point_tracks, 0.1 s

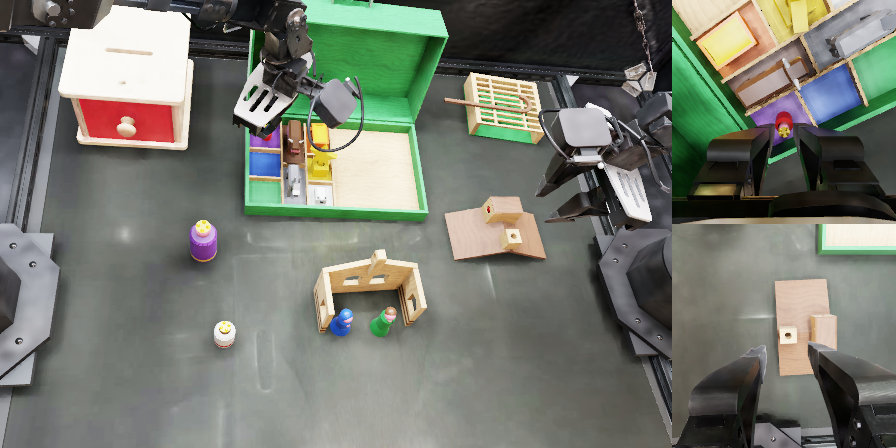R 266 -24 712, -51 45 73, -10 -88 46, 32. L -103 -141 833, -16 49 86, -43 75 -50, 15. Camera 700, 19 -47 -86
0: (634.7, 153.0, 0.624)
1: (554.3, 222.9, 0.700)
2: (542.9, 187.0, 0.724)
10: (270.9, 68.7, 0.730)
11: (259.7, 135.8, 0.824)
12: (271.4, 120.0, 0.842)

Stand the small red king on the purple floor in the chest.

0: (634.9, 153.1, 0.624)
1: (554.3, 222.7, 0.700)
2: (543.0, 187.1, 0.724)
10: (271.0, 70.9, 0.734)
11: (261.9, 134.4, 0.832)
12: (268.6, 125.4, 0.842)
